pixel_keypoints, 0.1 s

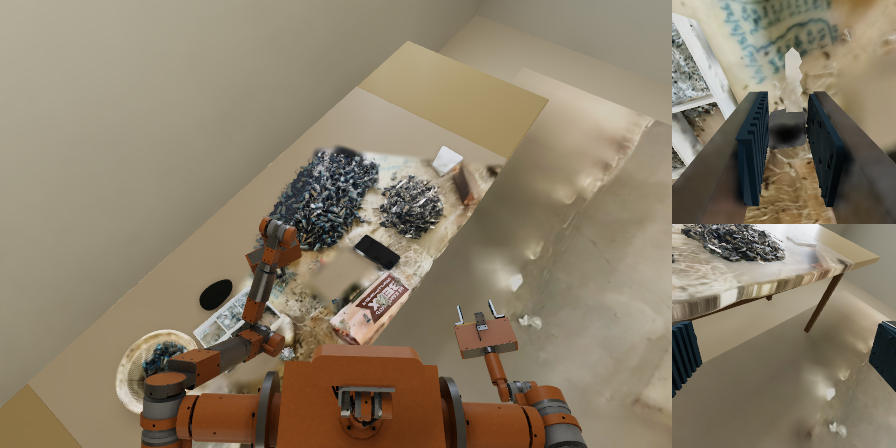R 444 269 1263, 2 -59 81, 95 -23 -20, 88. L -187 161 1301, 0 55 84, 87 -41 26, 19. Camera 1325, 0 -54 -84

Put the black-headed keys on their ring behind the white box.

R648672500621630500655621500 L419555487428577488422583490
